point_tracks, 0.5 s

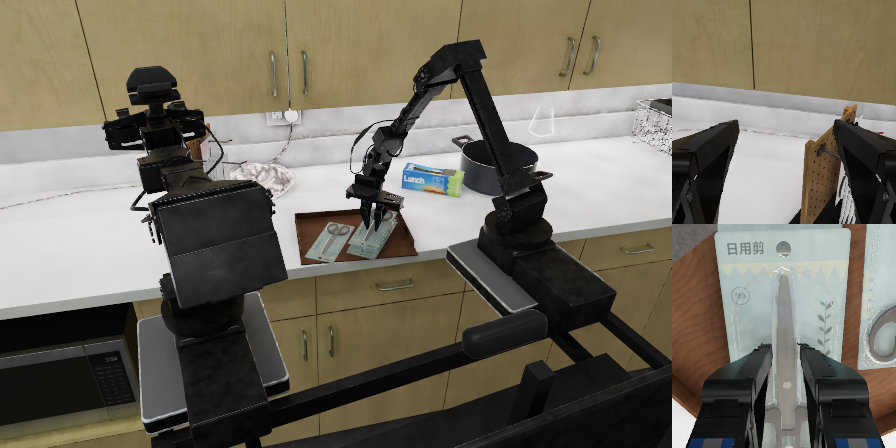R 98 6 1319, -7 86 51, -92 -25 31, 19. L -327 -194 847, -43 -51 74, 90 -22 37, 65. Camera 747, 0 -85 -53
0: (377.0, 186.7, 1.258)
1: (378.9, 228.2, 1.313)
2: (365.5, 224.5, 1.325)
10: (159.7, 139.1, 0.758)
11: (173.7, 109.3, 0.863)
12: (122.6, 116.0, 0.832)

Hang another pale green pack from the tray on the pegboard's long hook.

0: (379.7, 178.2, 1.249)
1: (376.8, 220.9, 1.301)
2: (365.6, 217.0, 1.311)
10: (159.8, 139.0, 0.758)
11: (173.7, 109.3, 0.863)
12: (122.7, 116.0, 0.832)
